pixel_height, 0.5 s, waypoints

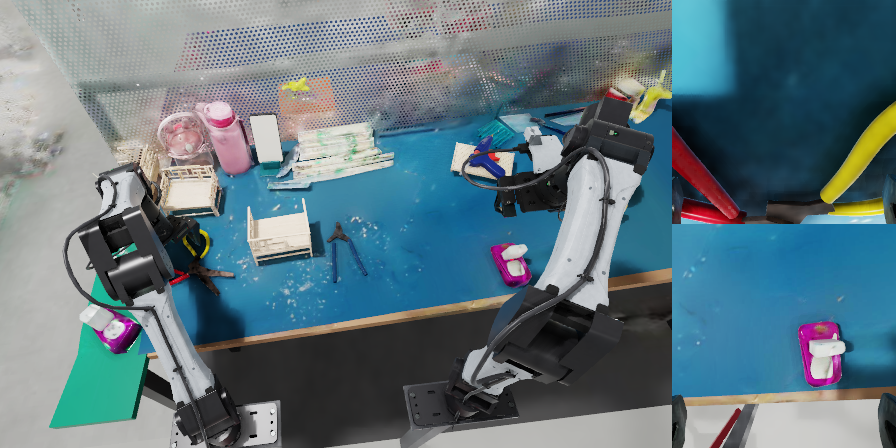R 330 580 438, -5 92 40, 99 1 11, 96. L -395 827 475, 21 97 -15, 55 1 84, 98. Camera 847, -2 83 56, 100 2 0

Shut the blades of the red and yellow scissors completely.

R525203266500500499501 L183262000500500500500
